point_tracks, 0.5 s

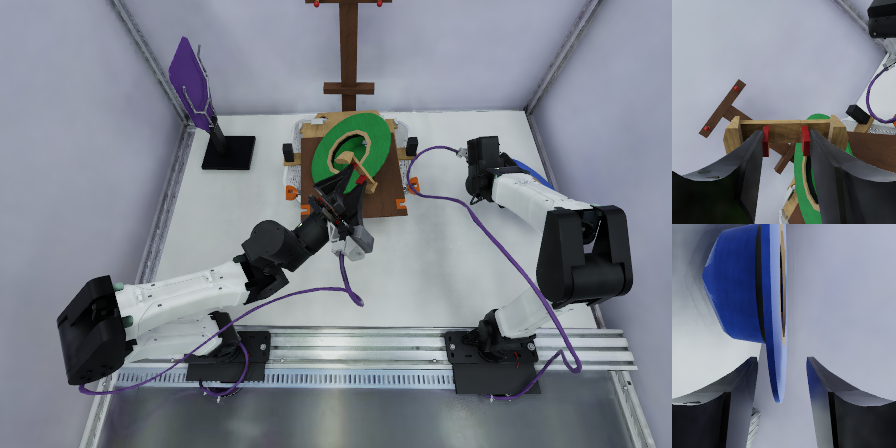R 465 -84 839, 74 -14 65, 47 -59 -66, 40. L 36 -81 611, 73 -69 -3, 59 60 54, 36. Camera 842, -4 -47 -88
0: (502.5, 194.3, 0.760)
1: (512.9, 198.0, 0.858)
2: (532.9, 182.3, 0.819)
10: (307.9, 224.6, 0.615)
11: (364.2, 189.5, 0.627)
12: (346.8, 168.6, 0.596)

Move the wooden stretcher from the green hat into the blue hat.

0: (501.8, 193.9, 0.766)
1: (511.8, 197.9, 0.865)
2: (531.4, 182.1, 0.827)
10: (307.8, 224.6, 0.615)
11: (358.8, 183.0, 0.617)
12: (352.6, 175.6, 0.606)
